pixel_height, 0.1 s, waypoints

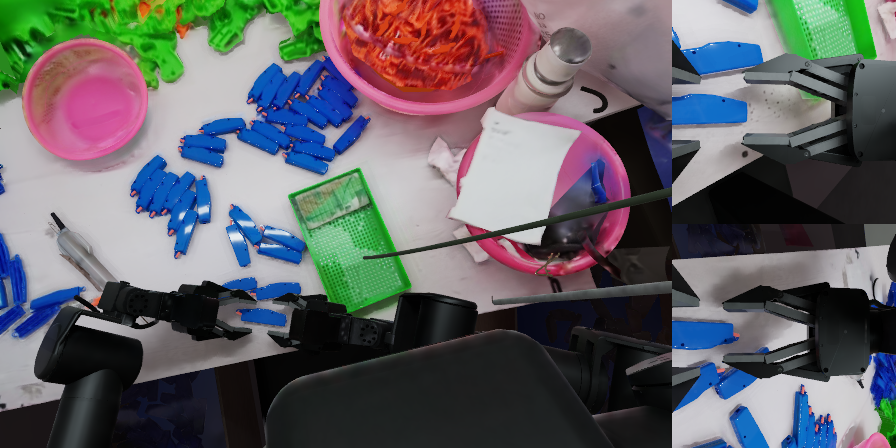R -99 843 -4, -81 57 12, 14 0 99, 46. L -162 853 1, 70 70 -10, -13 -1 -99, 42. Camera 886, 0 98 19, 100 0 0

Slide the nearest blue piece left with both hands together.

R279319042500500500498 L246315030501499500499
